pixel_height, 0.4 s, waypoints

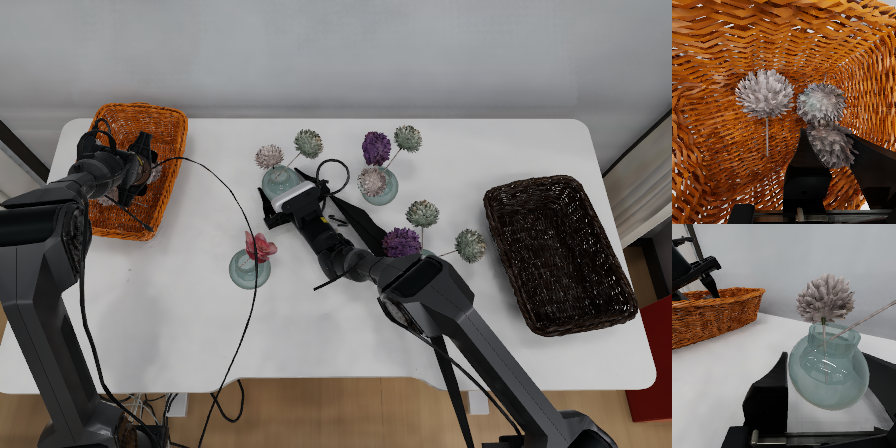R -105 873 506, -55 15 82, 83 0 55, 80. L -380 848 519, -15 86 49, 31 -43 85, 40. Camera 907, 1 90 43, 100 -1 0

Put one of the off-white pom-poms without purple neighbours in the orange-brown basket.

R280183034500500500489 L144169059501500500487
